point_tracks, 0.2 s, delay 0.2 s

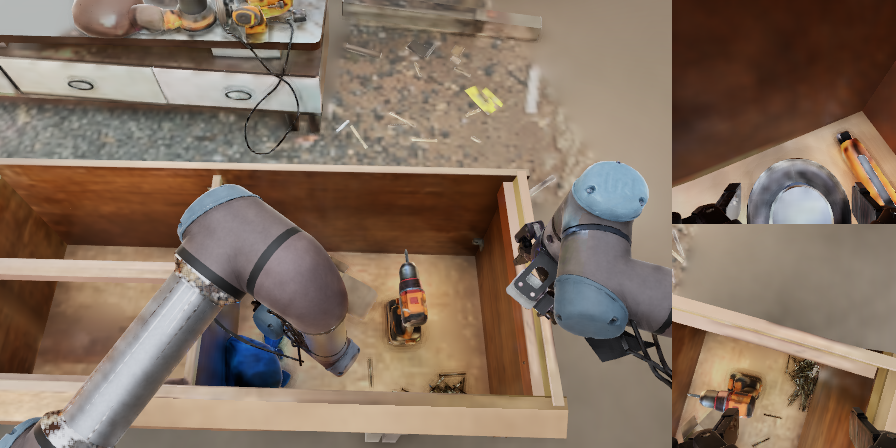R 316 105 923, -1 47 88, 24 86 -45, 87. L -184 165 1448, -50 19 85, 41 -81 42, 87. Camera 1408, 0 -46 -89
0: (557.0, 257.9, 0.817)
1: (518.4, 259.2, 0.947)
2: (544.6, 319.3, 0.899)
10: (283.5, 284.0, 1.346)
11: (273.4, 271.1, 1.470)
12: (253.8, 307.1, 1.425)

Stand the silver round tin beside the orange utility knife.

0: (557.0, 257.8, 0.817)
1: (518.4, 259.1, 0.947)
2: (544.6, 319.3, 0.899)
10: (282.6, 274.3, 1.231)
11: (277.9, 266.4, 1.360)
12: (257.7, 305.7, 1.313)
